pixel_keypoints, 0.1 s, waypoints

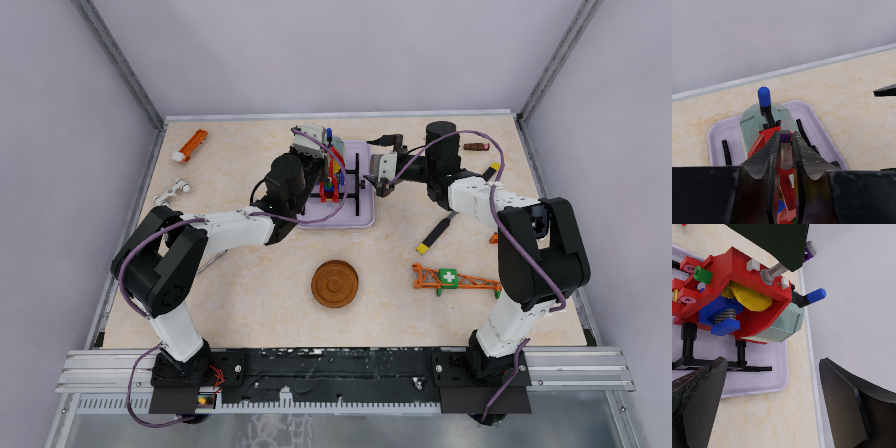R 78 -150 862, -90 -18 41, 6 -95 -30, 78. L -24 -176 853, 36 -81 46, 93 30 -21, 9. Camera 855, -2 -49 -87

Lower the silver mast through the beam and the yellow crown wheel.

R582415499531436499534375500 L476449491495389496487387493
